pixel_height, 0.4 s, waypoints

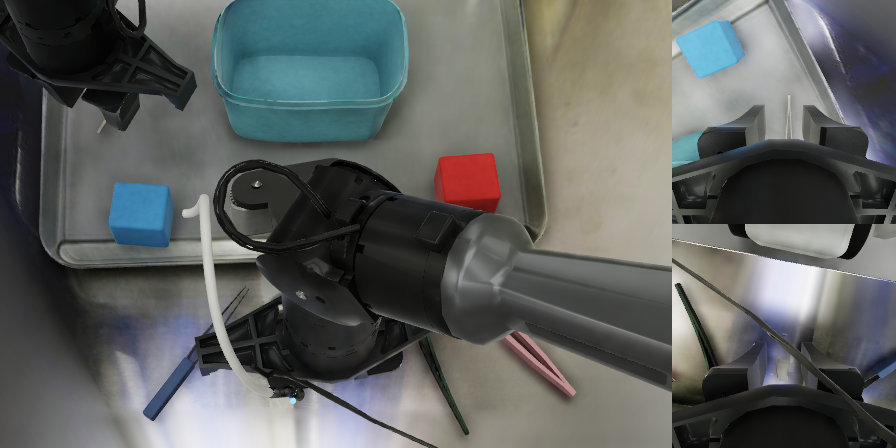R 12 701 198, 0 100 0, -98 0 -20, 33. L -151 656 376, 1 100 2, -90 0 43, 32. Camera 713, 2 92 39, 100 -3 0

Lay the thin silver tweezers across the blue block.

R329362012500500499482 L096097057500500500499
